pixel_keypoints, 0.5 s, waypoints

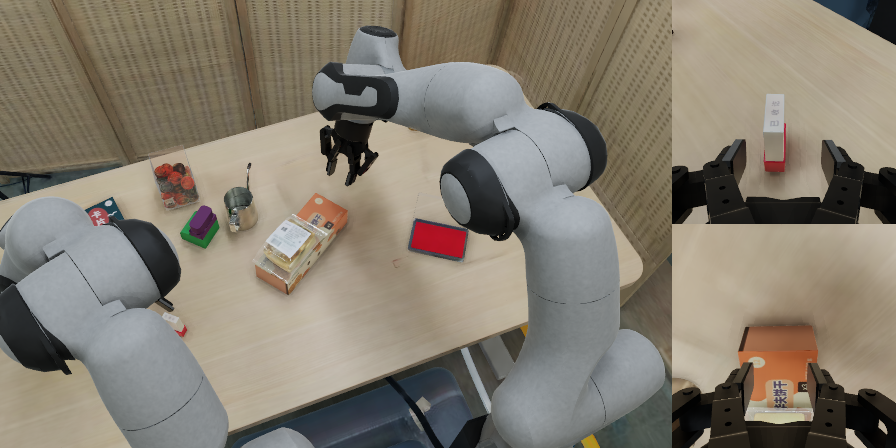R 11 -110 1348, -20 73 66, 81 50 -31, 40. L -357 193 1260, 71 58 40, -35 79 -50, 55. Camera 1219, 0 -52 -85

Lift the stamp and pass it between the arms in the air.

R517355500494414500516434500 L283601513324671513342623512
